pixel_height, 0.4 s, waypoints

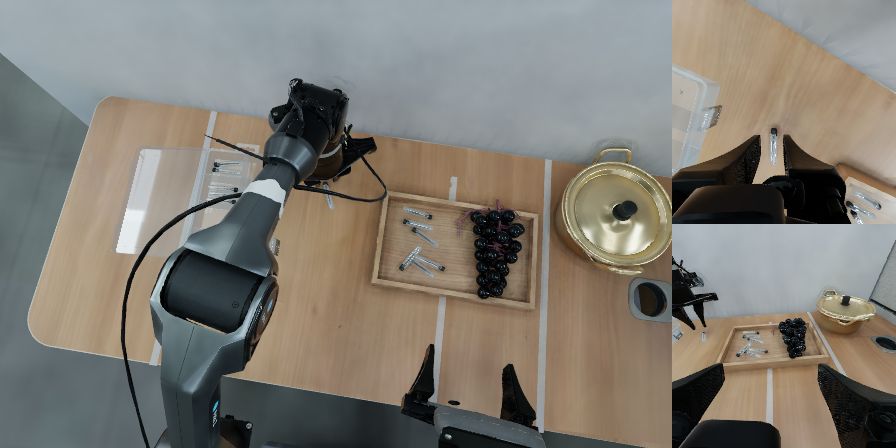R 171 619 -16, 19 39 90, 97 5 -23, 99. L -21 707 281, 1 100 2, 95 -2 32, 25. Camera 750, 0 96 27, 100 0 0

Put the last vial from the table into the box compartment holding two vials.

R470365131 L328189034499507501501
